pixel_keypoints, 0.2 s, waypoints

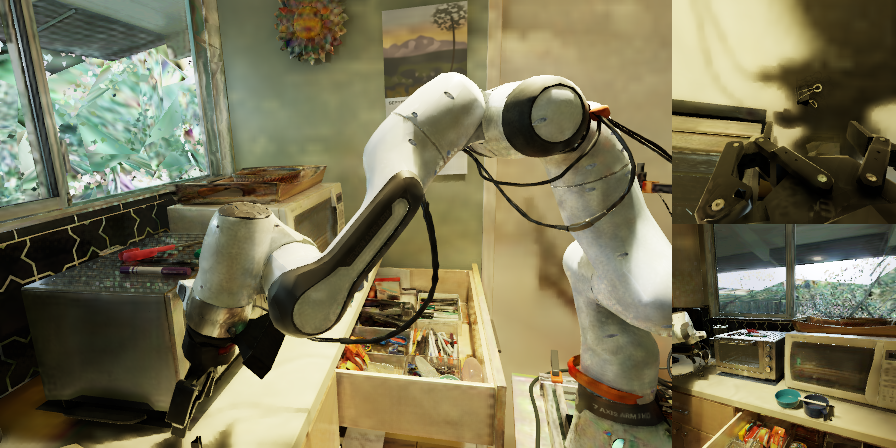R -224 296 638, -30 92 26, -10 24 -97, 88. Camera 503, -5 -97 -22

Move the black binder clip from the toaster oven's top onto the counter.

R384651479380721480350789476
